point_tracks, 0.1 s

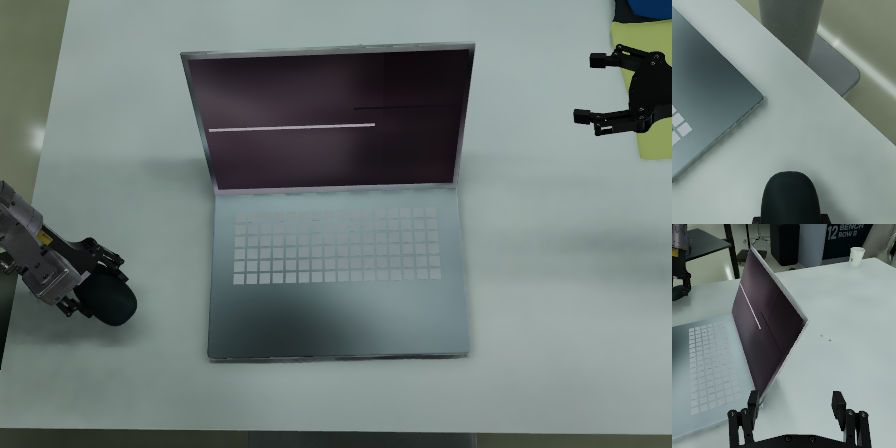R 293 -153 699, -85 -18 49, 36 -89 30, 70. L -315 88 824, 38 58 72, -66 72 -23, 57. Camera 864, -4 -33 -94
0: (718.2, 96.7, 0.640)
1: (586.1, 121.6, 0.686)
2: (604.4, 56.4, 0.712)
10: (33.7, 239.6, 0.738)
11: (78.0, 311.9, 0.815)
12: (120.9, 268.9, 0.833)

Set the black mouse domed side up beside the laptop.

0: (718.3, 96.8, 0.640)
1: (586.0, 122.0, 0.685)
2: (604.5, 56.2, 0.712)
10: (43.4, 238.7, 0.735)
11: (90.8, 309.1, 0.813)
12: (129.0, 268.7, 0.829)
